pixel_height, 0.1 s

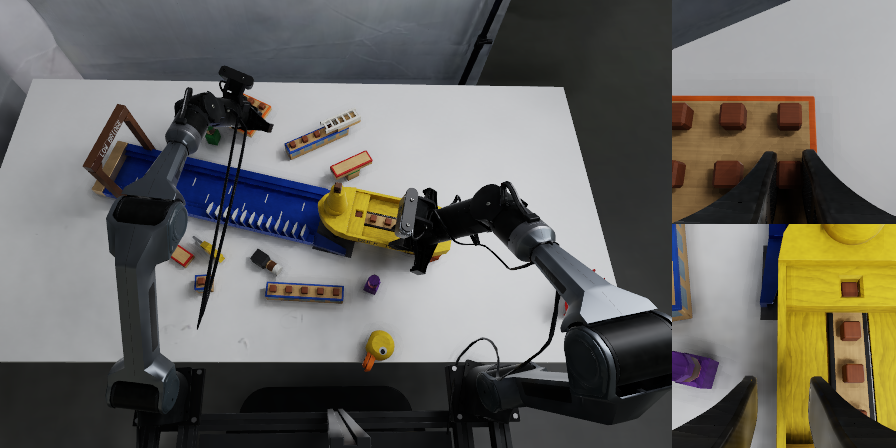R 135 734 278, -54 84 11, 22 1 97, 28. L -178 799 611, 30 78 56, 89 -1 -46, 13. Camera 851, 2 92 38, 100 -2 0

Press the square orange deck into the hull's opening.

R397237117500500500501 L255111065502501500487
